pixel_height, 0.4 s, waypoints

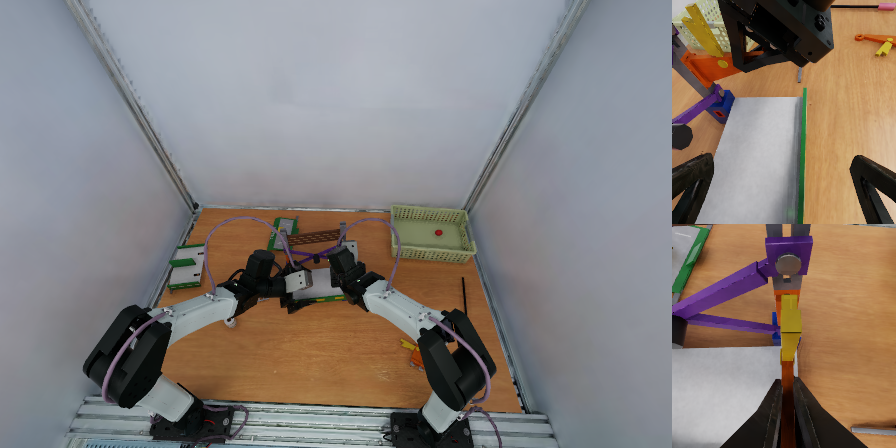R 31 772 452, -7 71 70, 100 1 9, 7. L -76 769 384, 81 52 27, 21 17 -96, 92. Camera 895, 0 77 63, 100 0 0

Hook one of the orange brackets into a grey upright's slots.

R345269117500499500493 L310287126500500500501
